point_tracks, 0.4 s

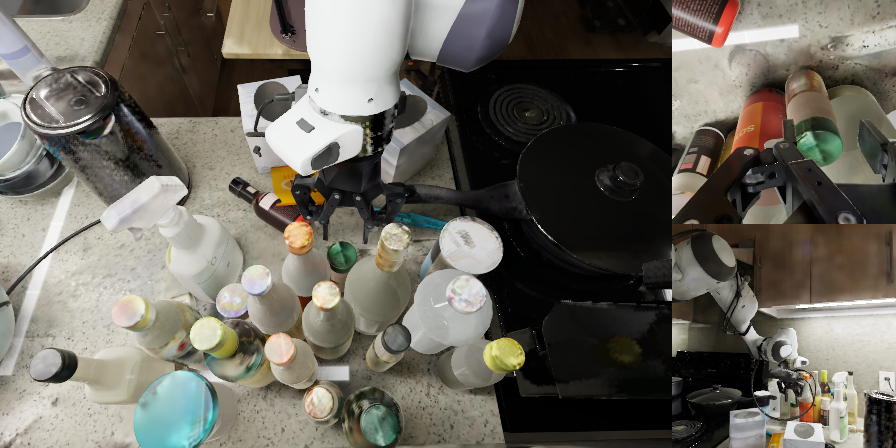R 14 13 511, -2 65 76, 99 9 -5, 51. Camera 592, 0 -45 -90
0: (349.9, 168.1, 0.419)
1: (321.0, 230.9, 0.513)
2: (371.0, 235.6, 0.509)

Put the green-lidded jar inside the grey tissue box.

0: (347.3, 185.6, 0.430)
1: (318.3, 245.0, 0.522)
2: (367.6, 249.8, 0.519)
